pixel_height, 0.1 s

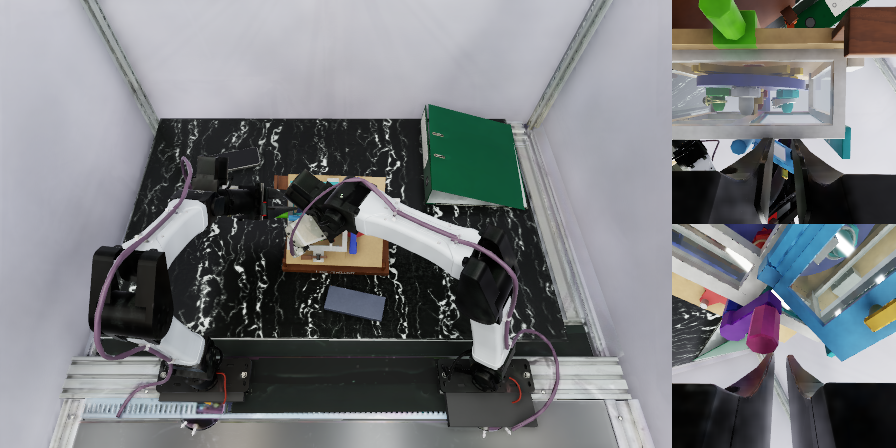R 27 760 506, 3 81 58, -57 -46 68, 10. L -113 787 523, 73 58 37, 3 -57 82, 16. Camera 968, -1 86 51, 100 1 0

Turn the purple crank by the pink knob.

R351204205499500500499 L289203181500500500501
